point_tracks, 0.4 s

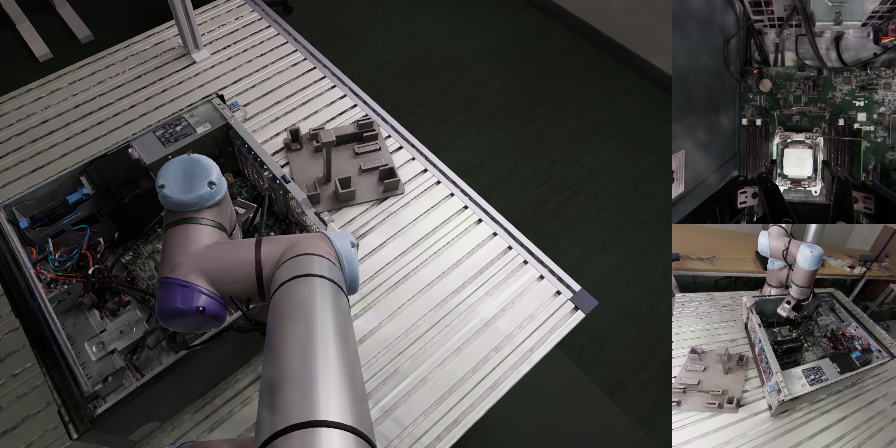R -172 107 804, -1 50 87, -62 -68 39, 52. Camera 824, 1 -49 -87
0: (222.2, 255.5, 0.700)
1: (247.6, 302.2, 0.790)
2: (225.0, 271.2, 0.818)

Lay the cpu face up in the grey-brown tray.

0: (224.6, 254.3, 0.702)
1: (249.7, 300.8, 0.793)
2: (227.1, 269.9, 0.820)
